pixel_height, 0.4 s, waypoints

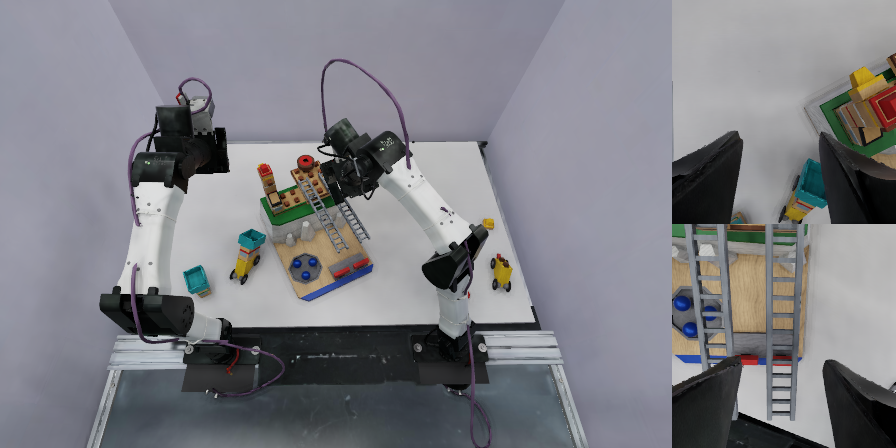R 39 690 500, -22 87 44, 89 -1 46, 55. L -289 621 552, 1 60 80, 100 0 -1, 56. Camera 950, 1 86 51, 100 -1 0

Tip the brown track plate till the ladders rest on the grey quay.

R345207192500500499499 L214159329500500500499
